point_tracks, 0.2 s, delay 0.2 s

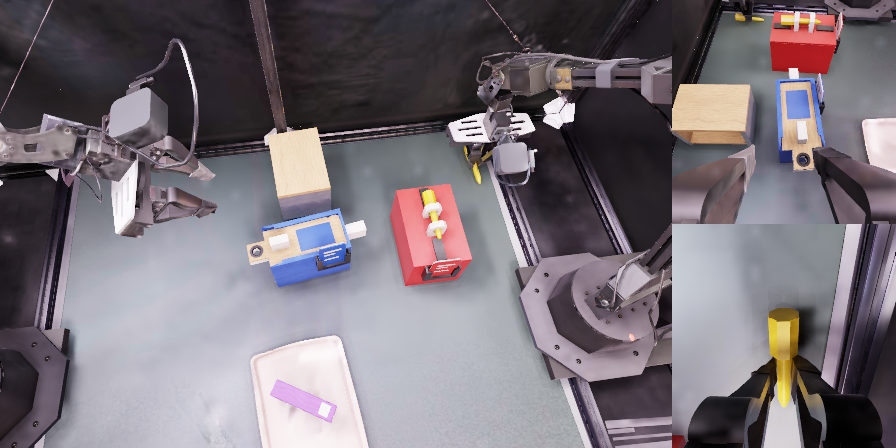R 277 -122 857, 2 54 84, 99 -14 7, 9. L -167 -43 558, 70 17 70, 21 88 -43, 40. Camera 732, 0 -44 -90
0: (492.3, 117.9, 0.756)
1: (468.0, 163.7, 0.856)
2: (482.0, 161.8, 0.858)
10: (108.2, 166.1, 0.474)
11: (208.8, 210.6, 0.545)
12: (204.9, 171.5, 0.571)

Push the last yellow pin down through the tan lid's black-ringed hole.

0: (500.3, 101.5, 0.718)
1: (476.1, 151.2, 0.818)
2: (486.2, 149.8, 0.820)
10: (108.3, 166.1, 0.474)
11: (208.9, 210.5, 0.545)
12: (205.0, 171.6, 0.571)
